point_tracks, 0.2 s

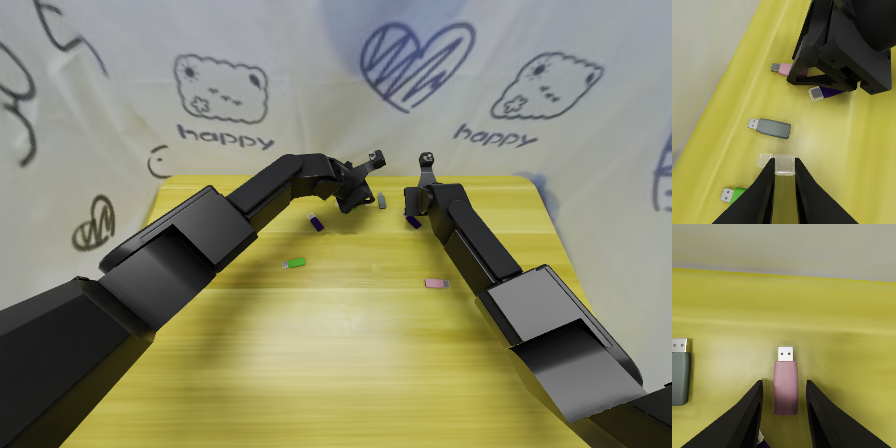R 204 -57 701, -4 -4 100, 100 -6 4, 32. L 79 -64 650, 66 19 72, 29 83 -48, 15. Base. Camera 593, 0 -50 -87
0: (433.6, 199.8, 0.581)
1: (405.0, 202.5, 0.700)
2: (425.1, 201.4, 0.702)
10: (335.8, 182.3, 0.563)
11: (371.7, 203.0, 0.642)
12: (366.6, 191.6, 0.658)
base: (0.000, 0.000, 0.000)

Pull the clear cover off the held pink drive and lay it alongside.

0: (433.9, 199.1, 0.576)
1: (405.2, 203.3, 0.695)
2: (425.5, 202.3, 0.697)
10: (335.8, 182.4, 0.563)
11: (370.7, 200.5, 0.645)
12: (367.7, 194.0, 0.655)
